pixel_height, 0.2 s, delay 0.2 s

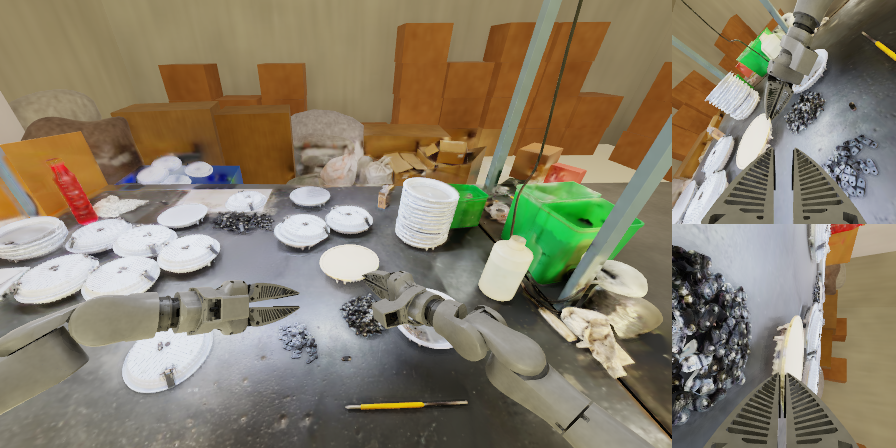R 87 544 570, -47 36 80, -19 -93 31, 5. L -104 484 433, 73 45 51, 8 68 -72, 23. Base. Camera 586, 0 54 84, 100 1 0

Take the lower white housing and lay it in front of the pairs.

R368280034496501498495 L292303104496502498501 B500500500
